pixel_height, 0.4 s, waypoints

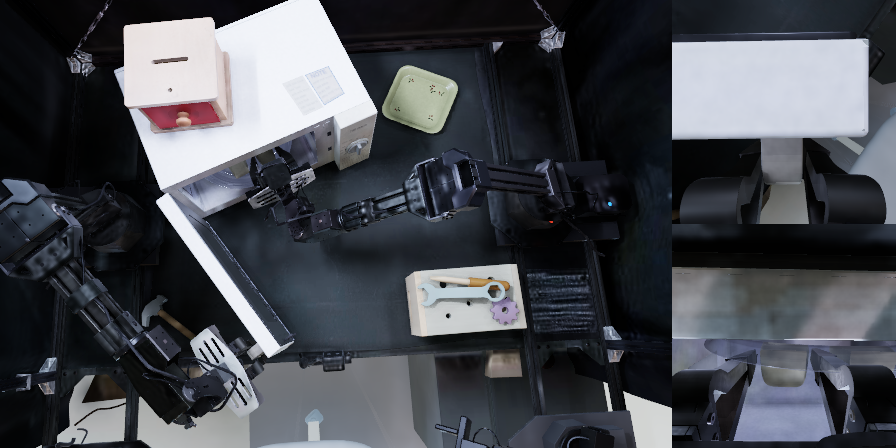R -160 935 364, -43 22 88, -90 1 -44, 45. L -147 843 -55, 27 94 22, 61 1 -80, 17. Camera 1010, 0 98 21, 100 0 0

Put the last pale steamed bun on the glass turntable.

R279176091499495499501 L256353165500501500483
